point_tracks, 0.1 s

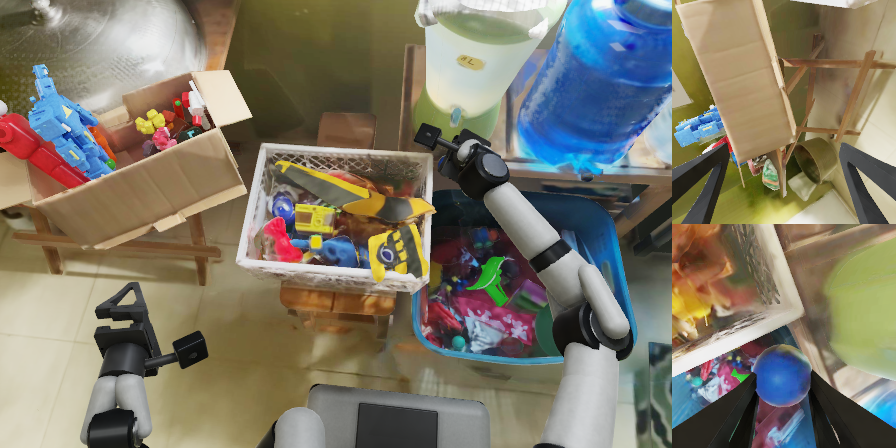R 247 -127 1014, -9 2 100, 46 -89 6, 38. L -307 133 738, -14 -59 80, -2 80 59, 89. Camera 1388, -6 -41 -91
0: (472.5, 155.5, 0.895)
1: (445.2, 176.7, 1.012)
2: (457.2, 153.1, 1.016)
10: (122.5, 374.0, 0.642)
11: (147.0, 332.7, 0.770)
12: (131.1, 283.7, 0.705)

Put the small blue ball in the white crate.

0: (451.9, 149.1, 0.883)
1: (429.2, 171.7, 1.001)
2: (438.2, 148.4, 1.004)
10: (119.5, 375.7, 0.640)
11: (144.4, 333.4, 0.768)
12: (127.2, 284.9, 0.702)
